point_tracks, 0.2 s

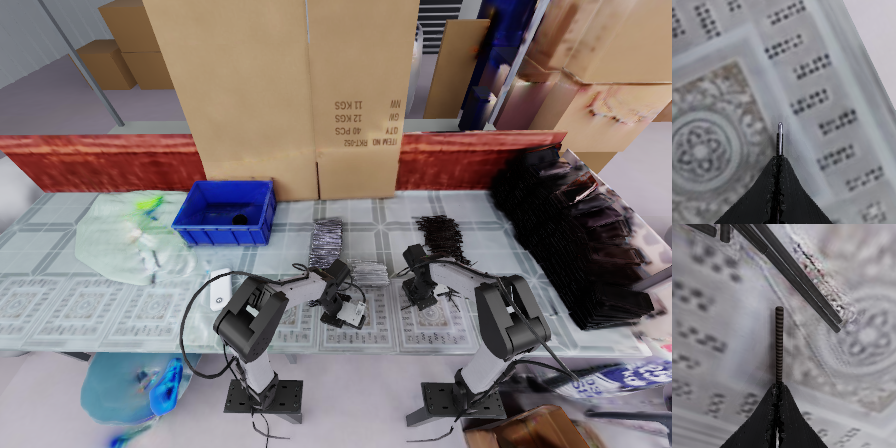R 263 268 901, 1 64 77, 39 70 -60, 3. L 35 319 861, 42 72 55, -45 70 -56, 3. Camera 877, -2 -65 -76
0: (422.2, 286.9, 0.809)
1: (412.0, 300.4, 0.907)
2: (415.8, 306.4, 0.894)
10: (330.7, 302.2, 0.795)
11: (345.4, 326.0, 0.854)
12: (348.4, 319.7, 0.867)

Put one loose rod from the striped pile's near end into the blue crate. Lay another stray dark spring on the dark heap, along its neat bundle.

0: (423.1, 287.6, 0.808)
1: (413.8, 302.6, 0.903)
2: (417.1, 307.8, 0.891)
10: (329.6, 301.6, 0.775)
11: (342.2, 325.7, 0.839)
12: (344.7, 320.0, 0.851)
